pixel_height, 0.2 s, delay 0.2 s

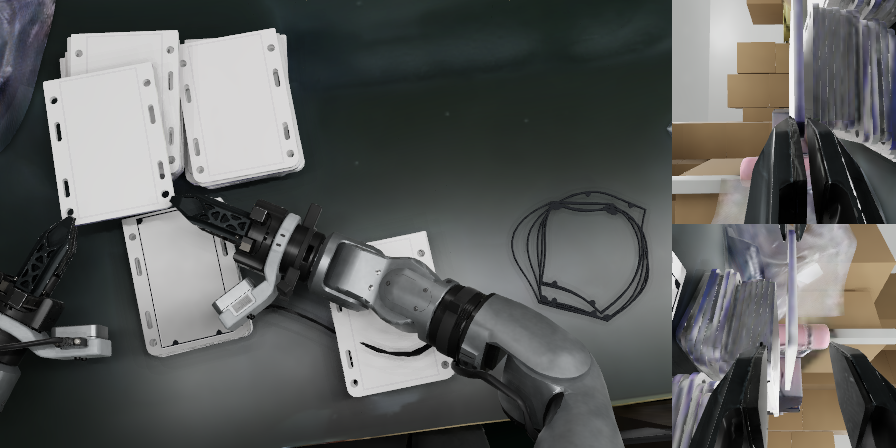R -139 765 138, -92 2 38, -2 -100 0, 34. L -249 767 118, 47 2 88, 0 100 -2, 5. Camera 869, 0 99 16, 100 0 0

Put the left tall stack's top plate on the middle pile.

R170196103498502501501 L068228102500500500495
